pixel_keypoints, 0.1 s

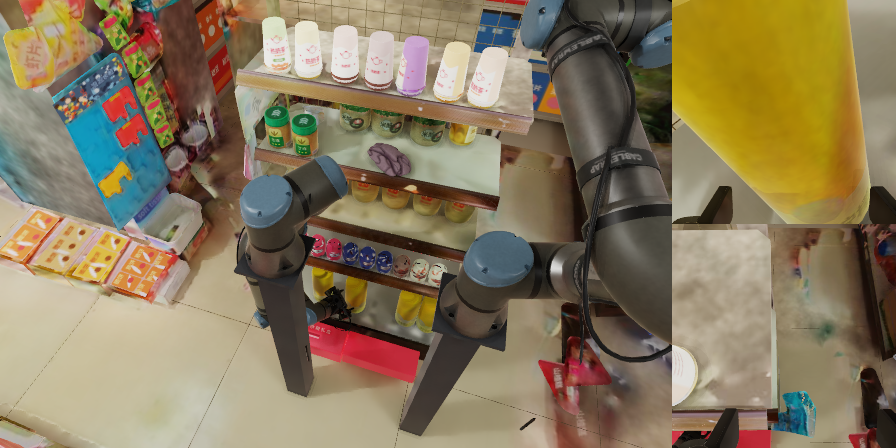R 496 -322 859, 16 21 96, 95 22 -21, 88. L 52 340 1848, 58 -8 81, 49 83 -27, 88. Camera 1732, 0 -64 -77

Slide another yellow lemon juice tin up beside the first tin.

L498621506520625505509594503
